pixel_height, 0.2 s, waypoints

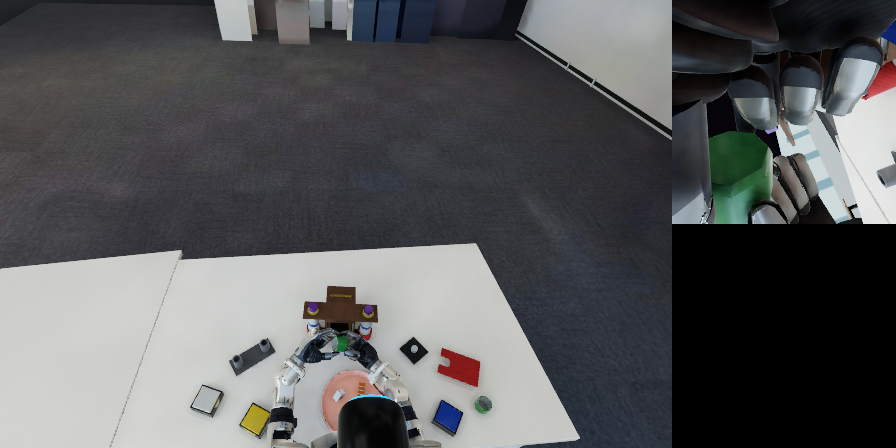R 45 964 439, -85 -50 -14, 28 -23 -93, 49, tips -17 -66 127, -16 -129 125, -1 -82 78, 13 -84 73, 29 -89 66. L 28 959 437, 100 -5 -7, 4 -45 89, 38, tips 19 65 135, 17 117 134, 20 80 82, 32 83 74, 44 86 63. Camera 1125, 2 73 68, 100 -3 0

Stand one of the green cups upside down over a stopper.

R342345161501500499501t500500500i500500500m500500500 L337344166501500500462t500500500i500500500
